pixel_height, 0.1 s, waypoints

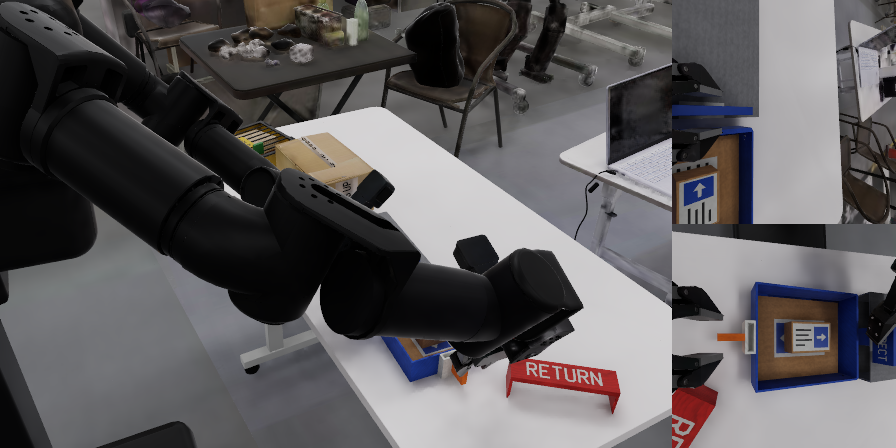R 199 688 651, -15 90 40, 93 0 37, 33. L 102 686 877, 70 65 28, 37 1 -93, 32. Camera 761, 0 56 83, 100 0 0

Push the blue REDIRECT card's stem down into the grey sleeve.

R471361073500500500499 L396266076500499499468
